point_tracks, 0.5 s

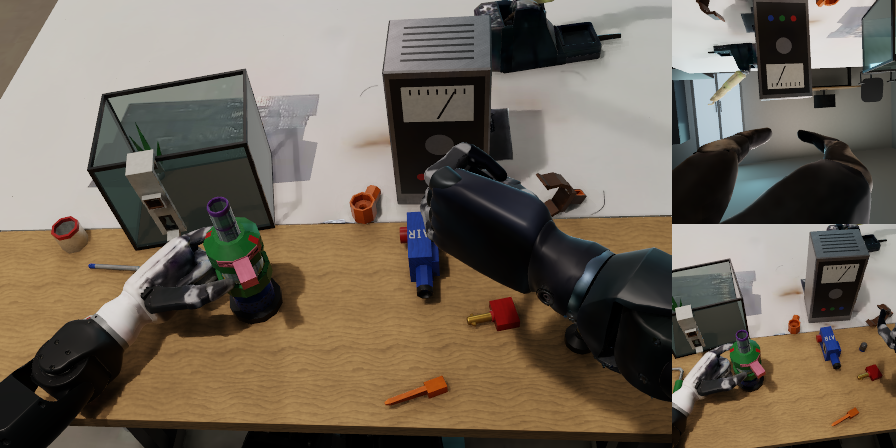R 113 -41 603, 2 -48 87, -100 6 6, 23, tips -19 77 180, -21 127 189, -26 87 129, -44 91 126, -64 96 121. L -120 43 803, 92 -14 -37, 12 -79 60, 57, tips 10 87 159, 9 168 163, 19 114 109, 37 109 105, 54 114 103. Camera 710, -14 -63 -76
0: (490.2, 247.5, 0.498)
1: (492.0, 174.2, 0.601)
2: (441.4, 177.5, 0.604)
3: (-0.019, 0.077, 0.180)
4: (-0.021, 0.127, 0.189)
5: (-0.026, 0.087, 0.129)
6: (-0.044, 0.091, 0.126)
7: (-0.064, 0.096, 0.121)
10: (146.0, 274.1, 0.847)
11: (238.3, 235.2, 0.826)
12: (224.3, 289.9, 0.780)
13: (0.010, 0.087, 0.159)
14: (0.009, 0.168, 0.163)
15: (0.019, 0.114, 0.109)
16: (0.037, 0.109, 0.105)
17: (0.054, 0.114, 0.103)

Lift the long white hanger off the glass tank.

0: (490.1, 247.4, 0.498)
1: (494.4, 174.0, 0.601)
2: (438.9, 177.6, 0.604)
3: (-0.019, 0.078, 0.180)
10: (101.4, 235.2, 0.794)
11: (199.6, 190.8, 0.774)
12: (181.1, 250.4, 0.725)
16: (0.036, 0.109, 0.105)
